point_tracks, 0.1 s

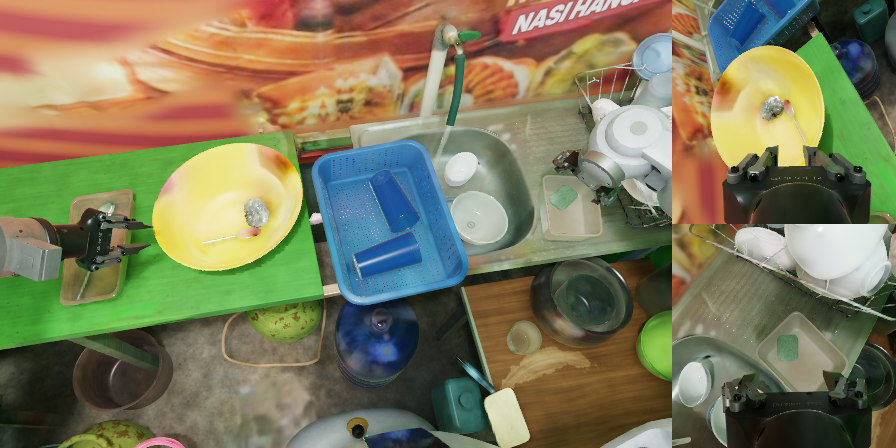R 470 -75 884, 28 12 95, 66 69 -28, 77. L -321 20 767, 42 -3 91, -20 97 13, 30. Camera 1034, 0 -43 -90
0: (592.6, 170.9, 0.770)
1: (556.6, 169.0, 0.898)
2: (597.0, 202.3, 0.870)
10: (81.0, 240.6, 0.658)
11: (144.6, 250.1, 0.770)
12: (149.0, 221.6, 0.764)

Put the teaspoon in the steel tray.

0: (592.7, 170.9, 0.770)
1: (556.6, 168.9, 0.898)
2: (597.3, 202.4, 0.870)
10: (90.7, 229.2, 0.671)
11: (150.5, 245.5, 0.782)
12: (154.4, 216.5, 0.781)
